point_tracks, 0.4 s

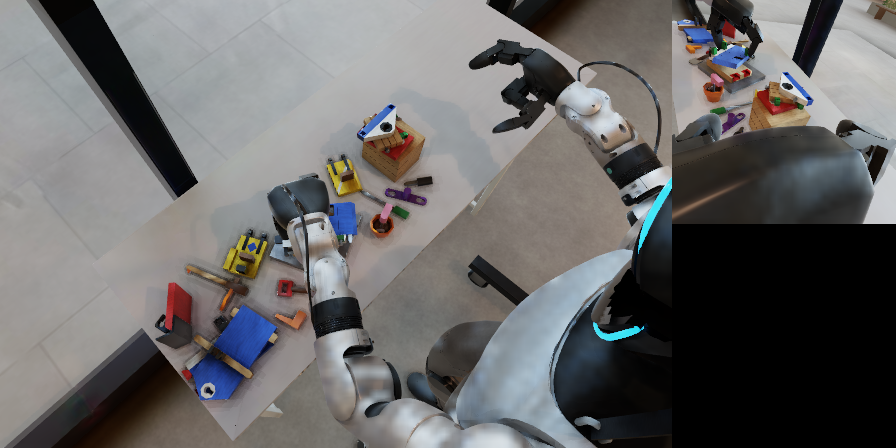R 238 -209 700, -93 29 20, -27 -95 14, 100, tips -25 25 128, -31 139 123, -51 43 53. L -38 -4 714, 9 33 94, -6 -94 33, 67, tips 22 40 128, 21 113 127, 47 33 51. Camera 719, 0 -41 -91
0: (562.9, 65.7, 0.676)
1: (496.9, 127.7, 0.691)
2: (473.2, 59.4, 0.708)
3: (-0.025, 0.025, 0.128)
4: (-0.031, 0.139, 0.123)
5: (-0.051, 0.043, 0.053)
10: (300.2, 192.9, 0.601)
11: (311.6, 197.3, 0.728)
12: (314.0, 247.4, 0.699)
13: (0.022, 0.040, 0.128)
14: (0.021, 0.113, 0.127)
15: (0.047, 0.033, 0.051)

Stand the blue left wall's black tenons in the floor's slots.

10: (271.1, 217.8, 0.569)
11: (302.0, 198.2, 0.685)
12: (315.8, 234.8, 0.678)
